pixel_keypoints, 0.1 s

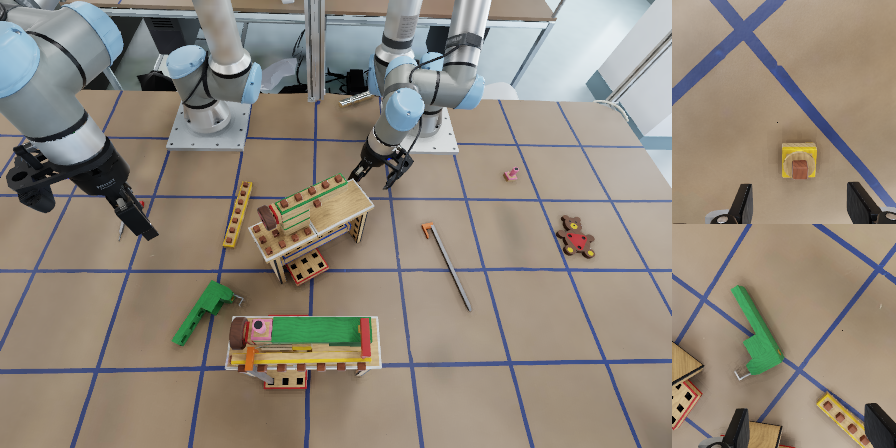R -357 -3 586, 4 59 81, -63 -61 48, 79. L 70 -143 937, -25 34 91, -61 68 -42, 66. Camera 809, 4 -50 -87

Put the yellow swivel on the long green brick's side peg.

R268433492316527498299471498 L538396500516441502530417498
